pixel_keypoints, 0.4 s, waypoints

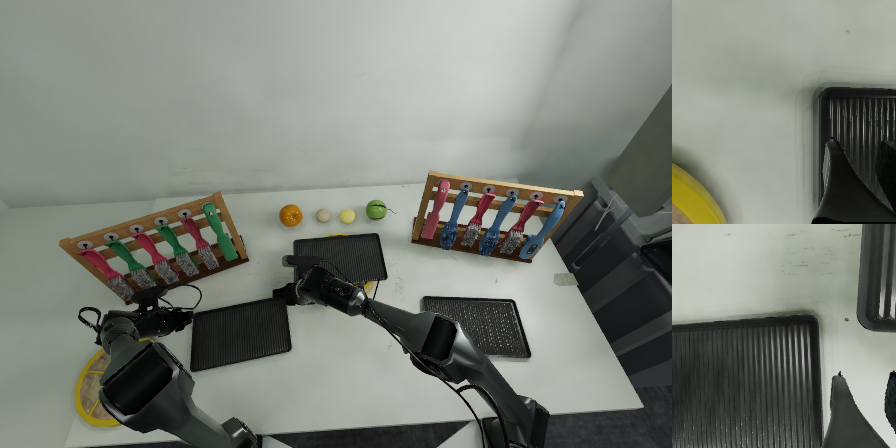R -105 191 895, -30 30 90, 95 4 31, 23. L -408 258 894, 18 21 96, 94 -31 -10, 23. Camera 926, -2 -62 -79

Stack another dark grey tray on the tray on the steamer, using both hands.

R466616543446630528465629533 L312667502355659497339668501
